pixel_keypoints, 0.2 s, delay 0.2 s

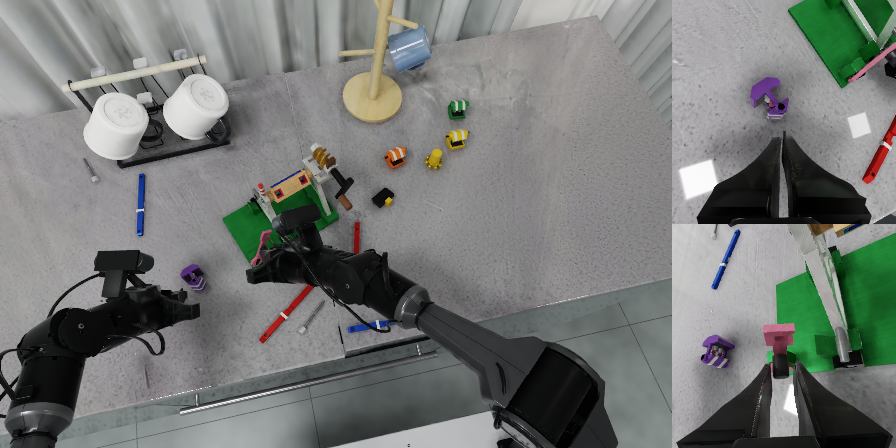R -115 54 742, -68 -6 73, 72 -22 66, 17. L -256 122 700, 25 -5 97, 97 -4 -26, 0. Camera 759, -1 -40 -92

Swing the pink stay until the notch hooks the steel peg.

R478555497425545499440538494 L290640500349611500338611500
